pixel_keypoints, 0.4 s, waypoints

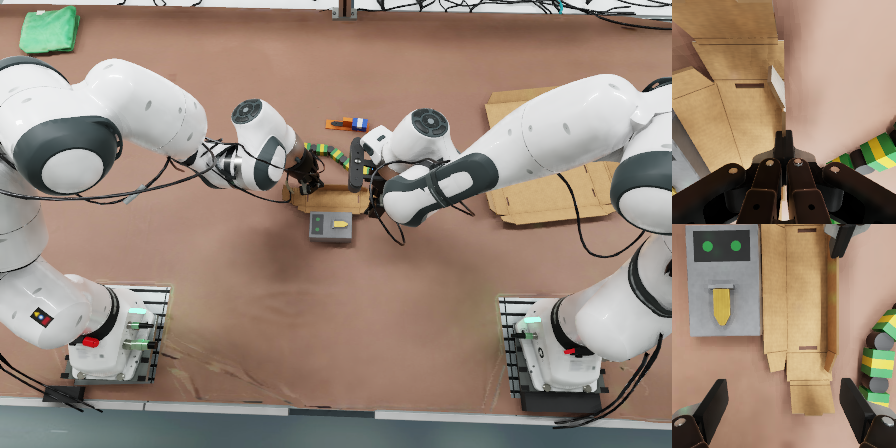R 81 -68 1103, -25 33 91, 4 -93 36, 87. L -46 -107 1165, 37 33 87, 3 -94 34, 3. Camera 1094, -1 -35 -94

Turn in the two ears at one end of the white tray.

R547430502530491501532430503 L462422498482451496482458497
